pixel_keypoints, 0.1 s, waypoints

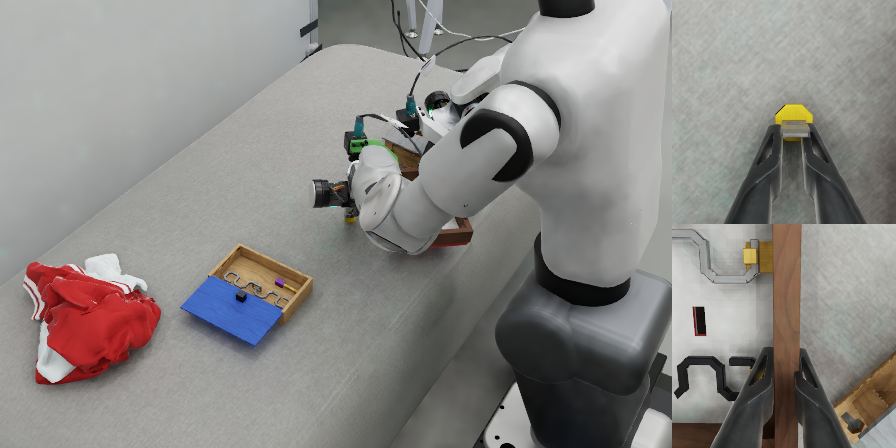R 133 -85 1454, -47 68 56, -21 -70 68, 9. L 25 -23 1400, -20 34 92, 97 -8 24, 10. Camera 895, 1 -77 -64

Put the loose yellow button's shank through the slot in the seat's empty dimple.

R623337500584427502581415498 L533433500522477499510479501
